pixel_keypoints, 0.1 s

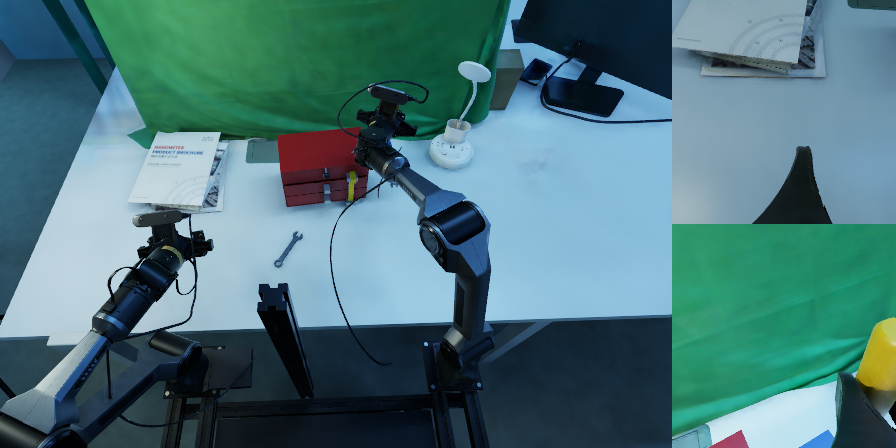R 144 -278 947, 33 -55 77, 93 33 -16, 21. L -333 28 838, -11 -29 95, 99 -11 8, 60. Camera 914, 0 -54 -84

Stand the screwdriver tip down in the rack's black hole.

R545364510552337508560341511 L333549497370515498330522497
